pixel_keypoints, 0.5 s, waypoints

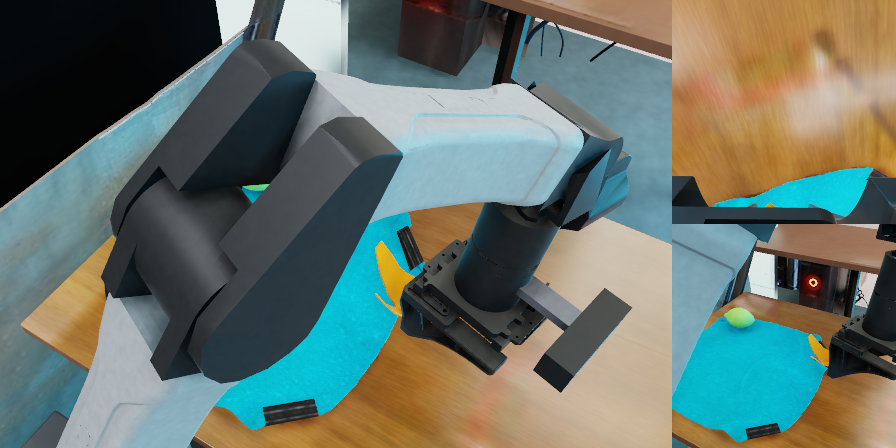R 85 84 639, -12 66 74, -70 47 -54, 43. Camera 610, 0 -63 -77

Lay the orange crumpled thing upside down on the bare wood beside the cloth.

R701563480681661476637702487
